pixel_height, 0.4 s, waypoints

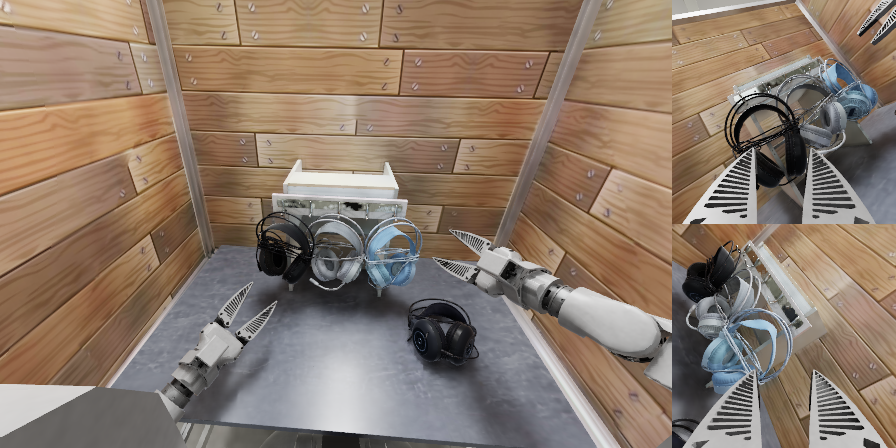R 288 371 566, -40 17 90, 49 -79 37, 69. L -184 511 529, 47 -22 85, 78 55 -29, 68. Base. Camera 685, 1 48 88, 100 -2 0

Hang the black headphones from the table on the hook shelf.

done
